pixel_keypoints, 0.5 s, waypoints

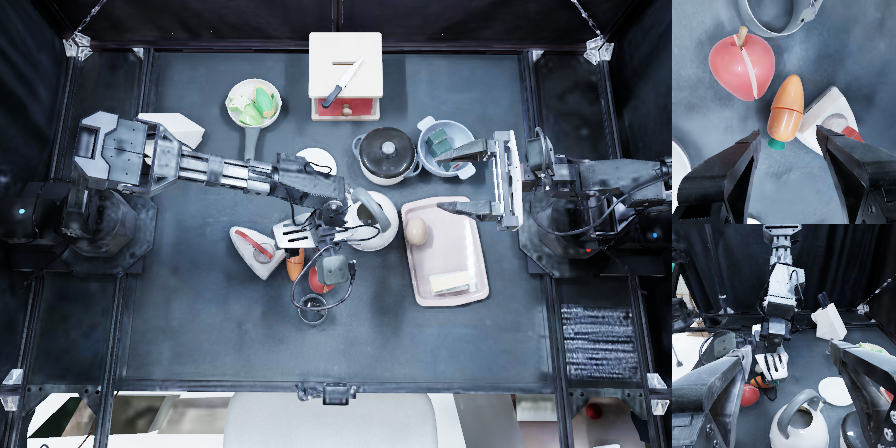R 164 -64 811, -100 -1 1, 1 -97 26, 64. L -66 52 1016, -27 47 84, -91 16 -39, 47. Camera 1058, 0 -28 -96

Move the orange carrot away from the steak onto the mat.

R684438500 L475513539448561536476552533
